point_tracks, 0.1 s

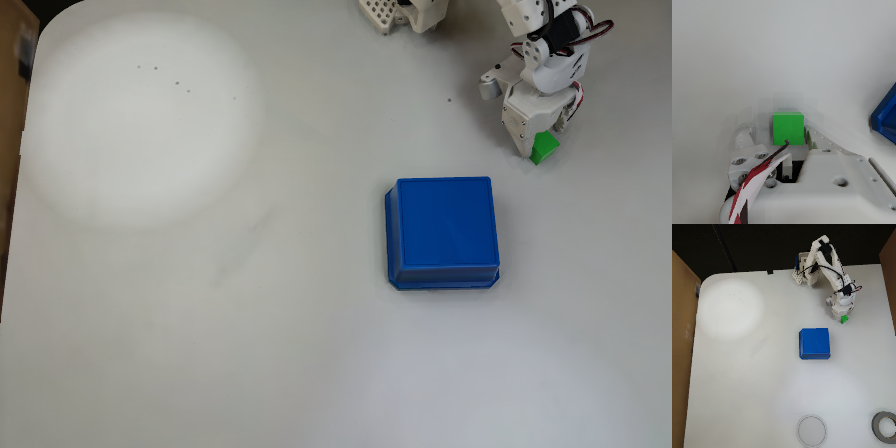R 224 -92 657, 16 51 85, -81 56 -18, 41. Camera 610, -3 -33 -94
0: (556.0, 60.0, 0.556)
1: (560.3, 126.2, 0.663)
2: (518.5, 155.7, 0.652)

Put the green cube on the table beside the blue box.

0: (555.7, 60.4, 0.558)
1: (559.8, 126.0, 0.665)
2: (518.0, 155.6, 0.654)
